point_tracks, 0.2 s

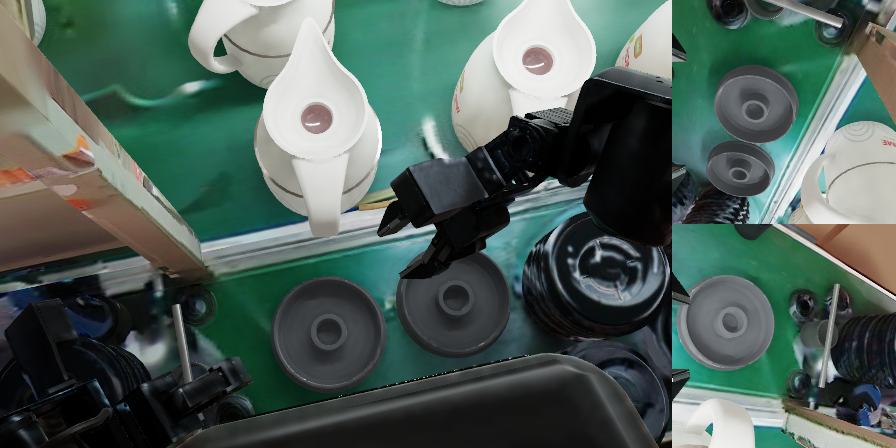R 73 27 758, -54 48 69, -44 -86 25, 44. L -116 163 678, 46 -9 88, 70 -58 -42, 69. Camera 938, 0 -24 -97
0: (479.2, 191.6, 0.675)
1: (417.8, 274.6, 0.750)
2: (390.0, 223.0, 0.766)
10: (127.3, 436.3, 0.572)
11: (246.2, 369.0, 0.659)
12: (188.8, 412.9, 0.697)

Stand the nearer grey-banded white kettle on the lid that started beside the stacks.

0: (475.2, 204.4, 0.691)
1: (394.1, 270.7, 0.761)
2: (377.5, 216.0, 0.774)
10: (127.2, 436.1, 0.572)
11: (246.6, 368.6, 0.659)
12: (188.4, 413.0, 0.697)
